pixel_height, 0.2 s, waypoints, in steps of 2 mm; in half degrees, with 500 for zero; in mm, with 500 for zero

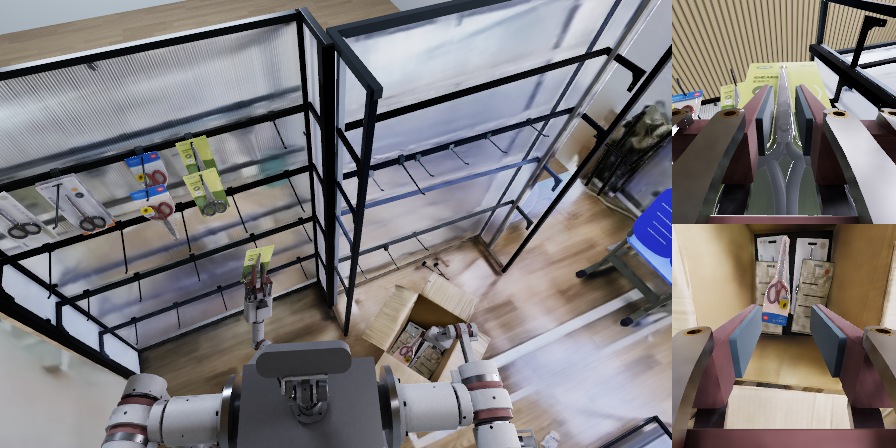R 389 1534 469, 0 98 18, 82 10 -56, 38. L -227 1012 531, 11 -90 43, 86 30 41, 17. Camera 1995, 1 82 57, 100 -1 0

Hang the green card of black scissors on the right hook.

R429343231500500500501 L245256520504502478483
